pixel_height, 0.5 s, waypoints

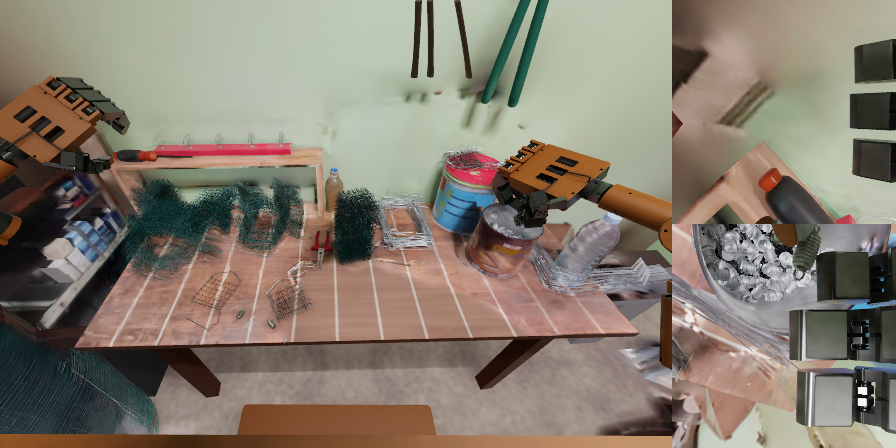R 471 455 525, 35 94 -3, -39 12 -91, 13, tips -132 -61 124, -125 -85 116, -88 -100 114, -68 -126 102. L -616 336 662, -37 76 53, -21 -62 75, 69, tips -132 54 133, -162 132 128, -137 160 128, -110 183 116. Base. Head 0 43. Camera 627, 0 68 73, 100 0 0

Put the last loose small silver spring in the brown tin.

R514221150499500500499t501500500i500500501m500500500r501501500 L105147291500500500499t500500500i500500500m500500500r500500500 B500500500
